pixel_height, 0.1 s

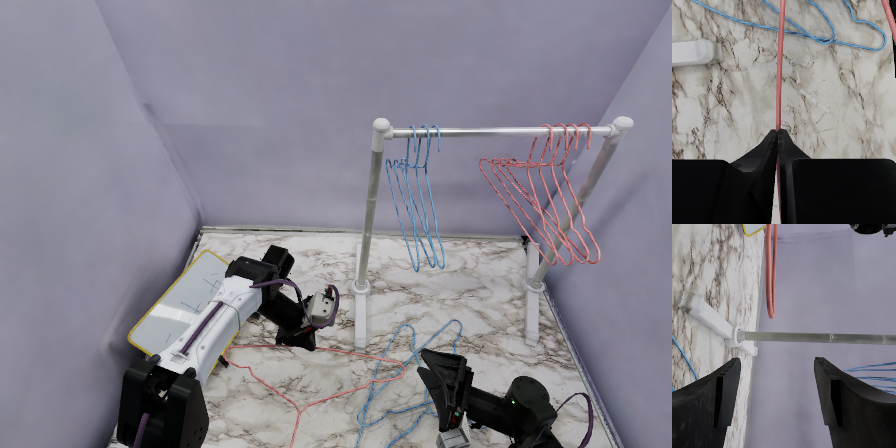R 187 710 281, -90 11 42, -6 -99 13, 63. L -44 723 333, 71 68 -20, -16 -12 -98, 3. Camera 896, 1 72 69, 100 -1 0

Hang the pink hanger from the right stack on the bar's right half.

R409368179500480499501 L312345172500500500497
